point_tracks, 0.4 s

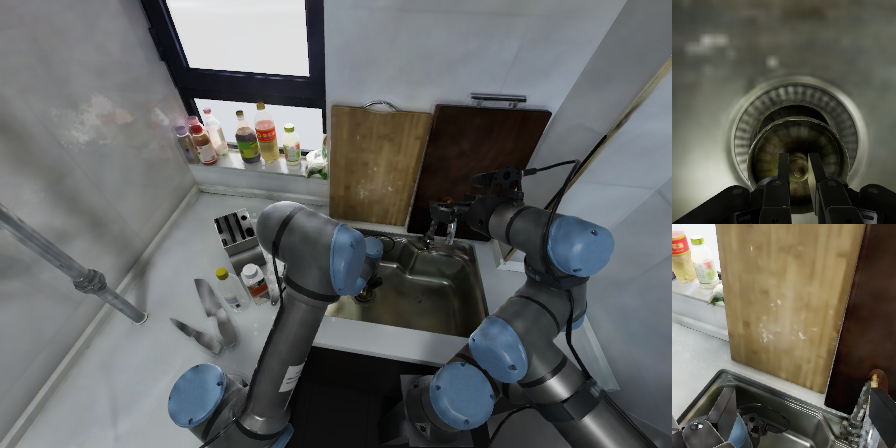R 267 -57 663, -24 -30 92, 96 -20 18, 87. L 116 269 1139, -1 63 78, 100 3 -2, 15. Camera 1079, 1 -66 -76
0: (484.2, 213.7, 0.552)
1: (427.4, 204.6, 0.653)
2: (467.2, 196.4, 0.672)
10: (366.8, 275.2, 1.045)
11: (368.3, 289.6, 1.138)
12: (359.9, 289.3, 1.139)

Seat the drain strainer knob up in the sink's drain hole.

0: (484.2, 213.7, 0.552)
1: (427.3, 204.6, 0.653)
2: (467.3, 196.3, 0.672)
10: (366.1, 277.9, 1.065)
11: (365.9, 291.8, 1.158)
12: (361.0, 291.6, 1.159)
